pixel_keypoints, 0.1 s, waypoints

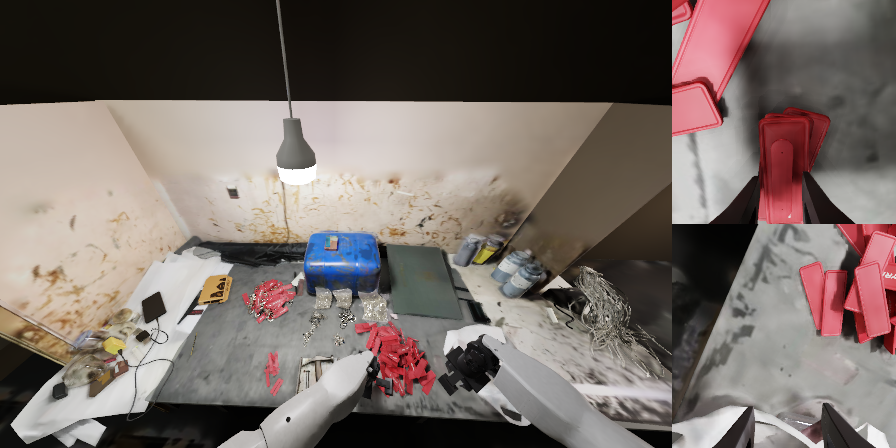R 402 511 627, 0 82 58, -45 -52 73, 36. L 97 616 718, 0 81 58, -27 56 -78, 23. Base. Camera 940, 0 -81 -58

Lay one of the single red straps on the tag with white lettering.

R635707500629745494611713506 L528724496524754490526727503 B500500500
